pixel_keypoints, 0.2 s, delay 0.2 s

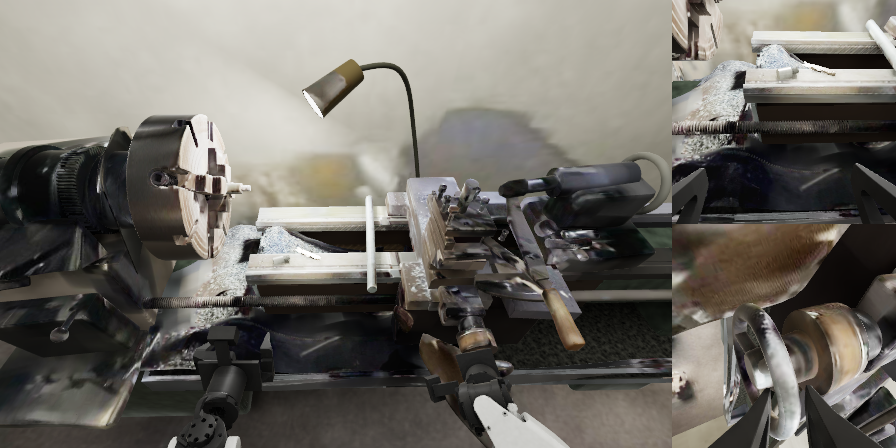R 303 301 696, 36 14 92, -25 -94 24, 21. L -180 227 650, 1 -40 92, 100 -1 -1, 90. Base. Camera 787, 0 -69 -73

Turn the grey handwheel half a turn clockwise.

R687734478656723494654700489 L390751500436672500382672500 B500500500
